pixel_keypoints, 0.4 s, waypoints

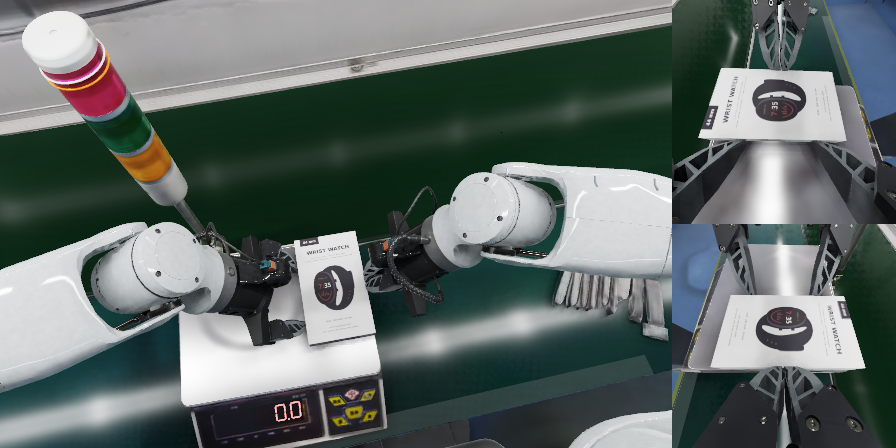R 53 89 678, -55 40 73, -15 -91 39, 0. L -60 110 672, 56 24 80, 17 90 -39, 79. Camera 782, 0 -42 -91

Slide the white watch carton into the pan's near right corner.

R593575476537623477534603477 L409622477472683478463585479
